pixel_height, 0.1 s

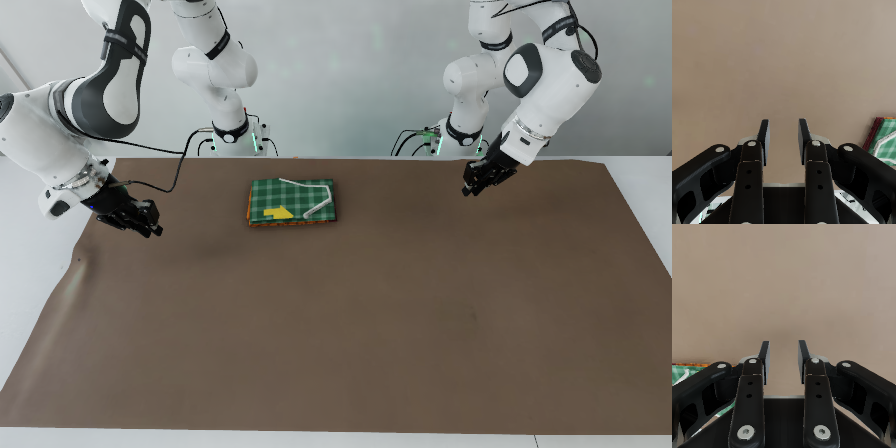R -404 694 481, 31 95 2, -95 31 7, 28. L 331 696 604, -31 95 -1, -92 -30 -27, 28. Camera 879, 0 81 59, 100 -1 0

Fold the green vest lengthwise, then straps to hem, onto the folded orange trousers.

R153230184500500500501 L472190184500500500499
